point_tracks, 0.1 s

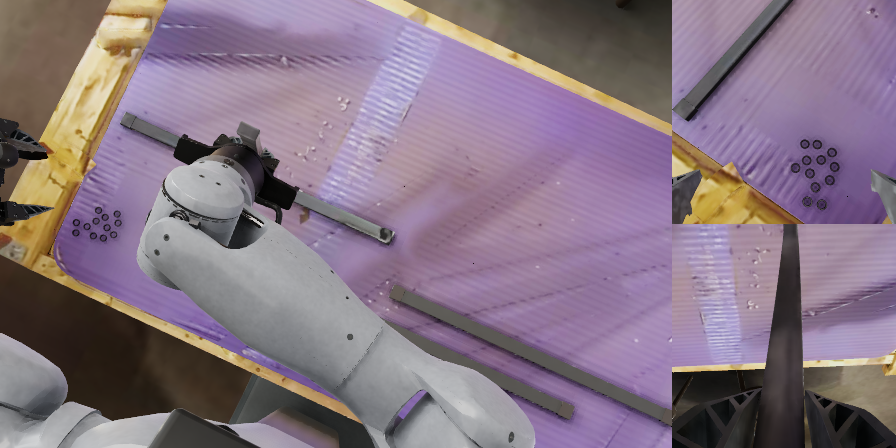R -98 -92 958, 13 -39 91, -91 -42 -5, 20. L -409 -61 1099, 48 7 87, 19 96 -18, 83. Camera 1247, 0 -19 -98
0: (229.6, 182.5, 0.849)
1: (269.7, 155.1, 0.960)
2: (239.6, 141.1, 0.957)
10: (-37.2, 169.0, 0.994)
11: (44.9, 216.0, 1.089)
12: (35.7, 145.2, 1.108)

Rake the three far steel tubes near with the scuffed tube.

0: (227.5, 186.8, 0.844)
1: (259.2, 159.0, 0.955)
2: (244.1, 151.8, 0.954)
10: (-36.9, 169.0, 0.994)
11: (45.1, 216.0, 1.089)
12: (36.0, 145.2, 1.108)
